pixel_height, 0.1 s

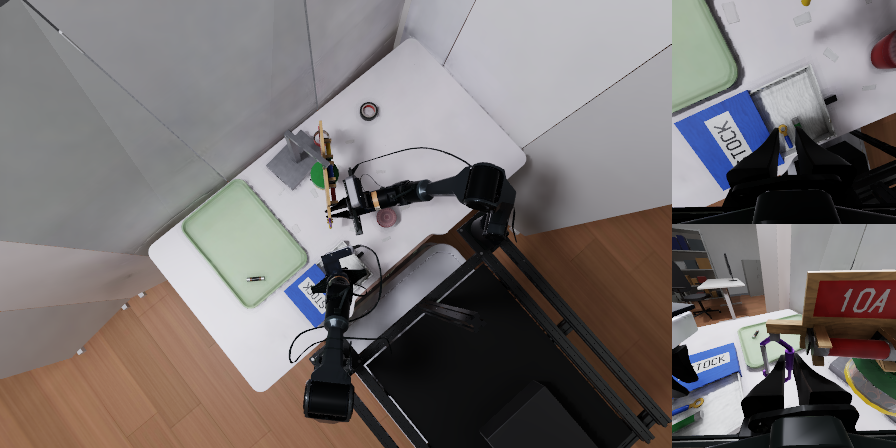R -17 1124 187, -94 26 -22, -23 0 97, 10. L 9 1192 11, 0 97 23, 94 -7 32, 20. Camera 1284, 0 99 14, 100 0 0

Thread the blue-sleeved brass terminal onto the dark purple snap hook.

R330213160500500500490 L342284076485478498499
